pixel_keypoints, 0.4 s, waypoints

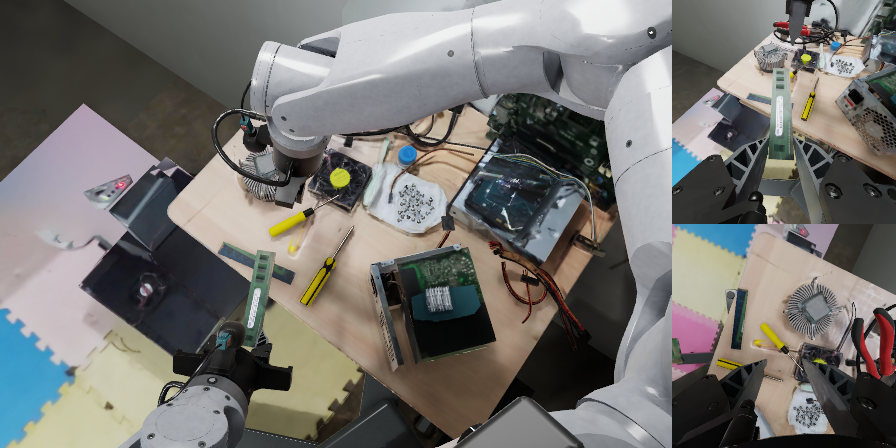R -57 -57 855, -7 36 93, 23 -90 36, 41. L -115 152 776, 9 -31 95, 99 13 -5, 26. Camera 900, 0 -35 -94

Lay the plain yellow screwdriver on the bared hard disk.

R452412527458497523446439522 L392746500423671501408667499
